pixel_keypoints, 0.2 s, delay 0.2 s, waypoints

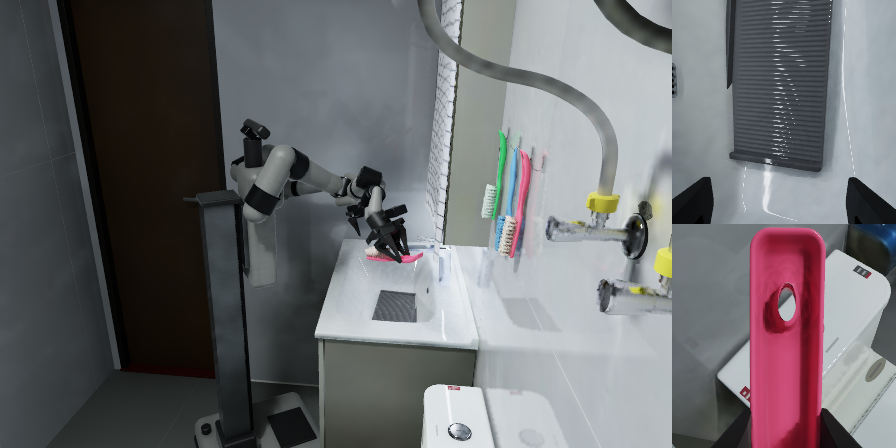R 173 85 1289, 51 79 -34, -82 32 -48, 26. L 116 28 1937, 27 95 -16, -91 31 28, 54. Base. Camera 851, 0 -94 -34

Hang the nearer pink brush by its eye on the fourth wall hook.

R542494500569547495564551505 L521467500520516501540505499 B494481480
